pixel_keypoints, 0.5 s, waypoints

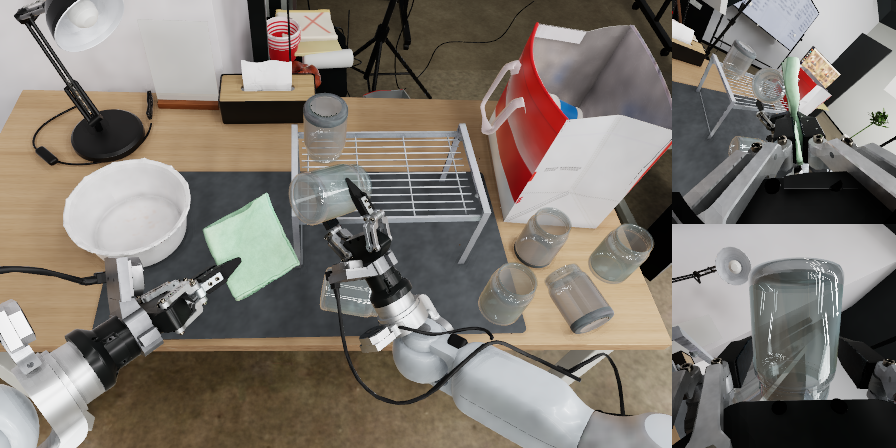R -4 -51 774, -49 -87 -9, 60 -26 -76, 75. L -124 48 612, 66 -49 57, 63 -5 -78, 6. Camera 857, 4 -58 -81

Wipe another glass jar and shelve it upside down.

R543514502505422519528398571 L310646503402567518391549490
